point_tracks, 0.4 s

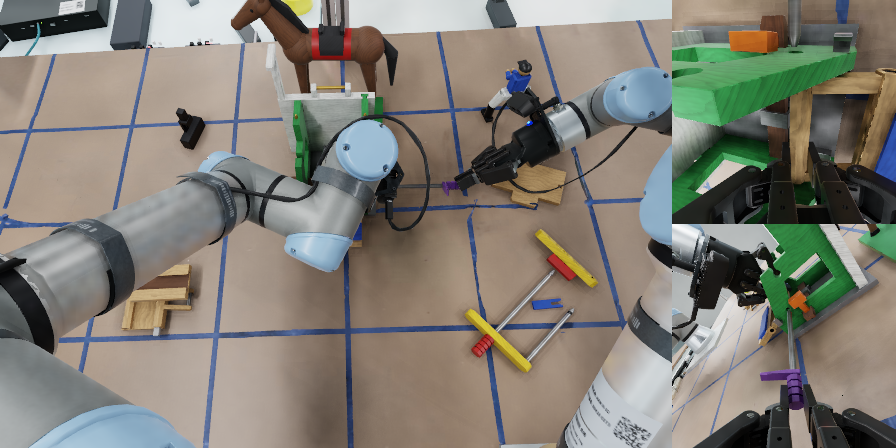R 241 -81 820, -85 47 26, 4 -42 90, 15. L -25 -66 832, -21 8 97, 0 100 -9, 16. Camera 791, -5 -40 -91
0: (523.7, 149.3, 0.789)
1: (465.2, 184.8, 0.804)
2: (461.1, 178.5, 0.836)
10: (336.0, 178.0, 0.715)
11: (322.9, 199.1, 0.830)
12: (322.9, 180.4, 0.833)

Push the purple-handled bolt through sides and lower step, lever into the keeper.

0: (523.8, 149.3, 0.789)
1: (464.4, 183.4, 0.811)
2: (462.0, 179.8, 0.830)
10: (336.0, 175.5, 0.717)
11: (323.1, 192.6, 0.833)
12: (323.1, 182.4, 0.835)
